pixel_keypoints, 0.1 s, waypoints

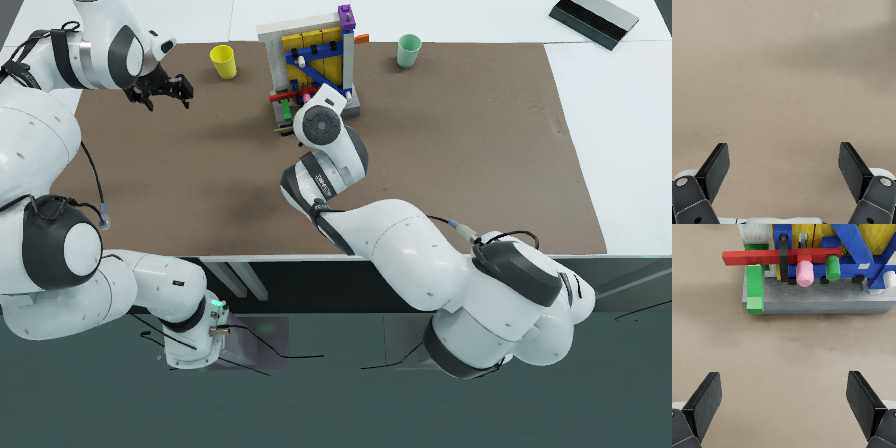R -77 -258 1020, -15 -25 96, 97 -20 10, 87. L -425 -299 1002, -1 31 95, 100 -8 3, 87. Camera 1034, 0 -40 -92

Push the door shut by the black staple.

R474354499449358499492345499 L315281500357325500313329500
